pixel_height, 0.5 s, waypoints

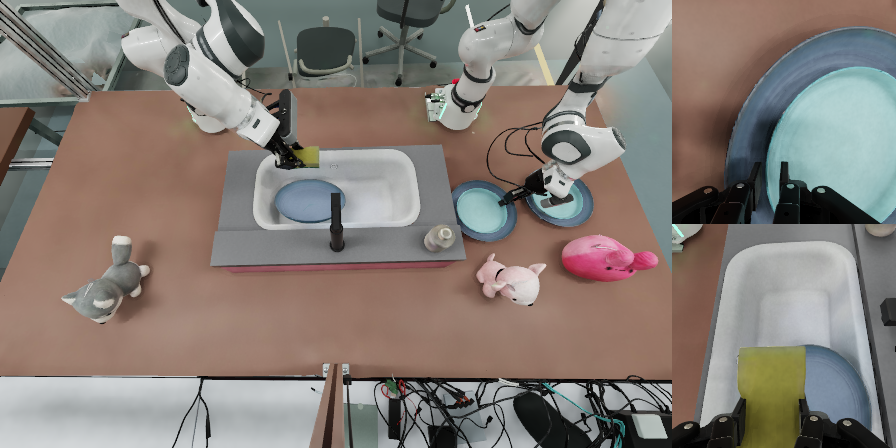R -110 622 426, 48 87 6, 5 4 -100, 44. L 618 908 412, -33 94 -9, -89 -34 -29, 20. Camera 937, -2 94 34, 100 2 0

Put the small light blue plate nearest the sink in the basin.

R301157315500500500461 L503204023499500500499
